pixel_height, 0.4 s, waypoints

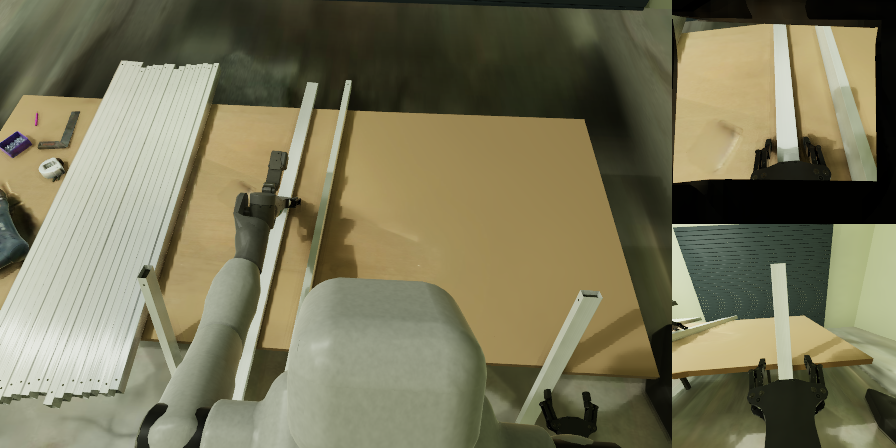R 478 1015 235, 7 -12 99, 100 0 -7, 71. L -143 1056 769, 9 73 67, 99 0 -14, 59. Camera 1072, 0 84 55, 100 0 0

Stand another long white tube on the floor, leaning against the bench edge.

R567396057500500500501 L284199016500500500441
